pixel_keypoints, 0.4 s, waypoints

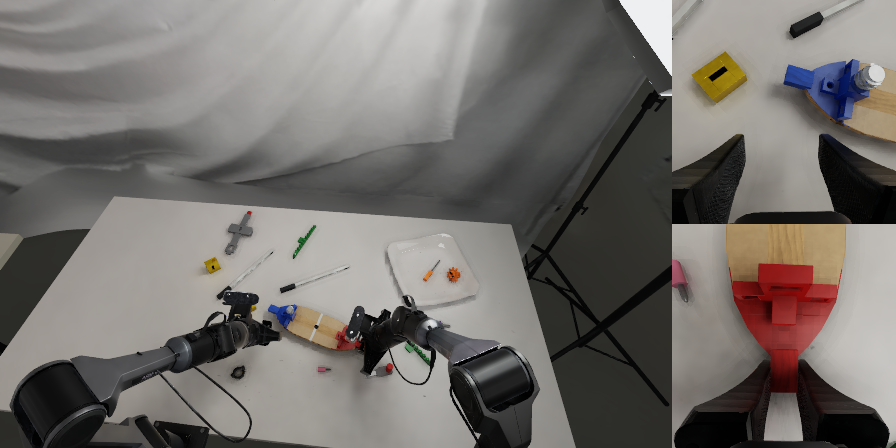R 70 313 907, -37 48 79, 37 -71 60, 18. L -196 256 879, 12 17 98, 99 8 -14, 56. Camera 919, 3 -64 -77

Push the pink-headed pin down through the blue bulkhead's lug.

R550666500526688505528676495 L410666488450660478425639493
